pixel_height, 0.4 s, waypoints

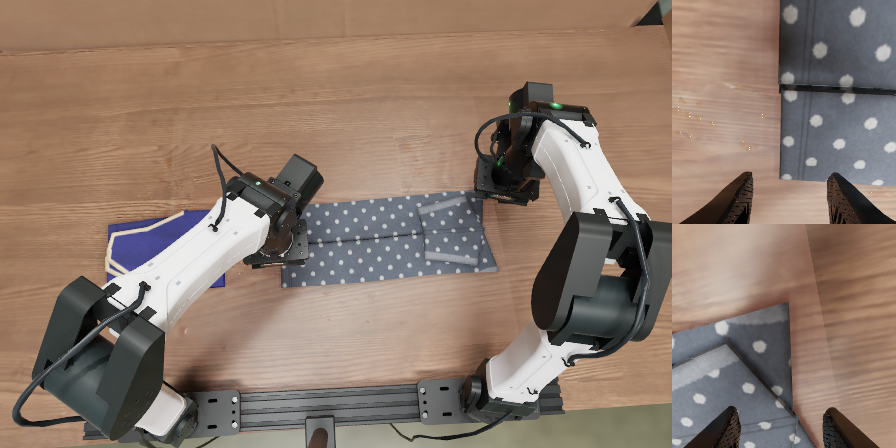R 286 760 296, -1 100 -1, 98 1 -19, 39. L -94 761 183, 0 100 -2, 100 1 9, 39. Camera 828, 0 95 30, 100 0 0

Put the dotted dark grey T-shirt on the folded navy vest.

R489198063500500500501 L280258064501500501501
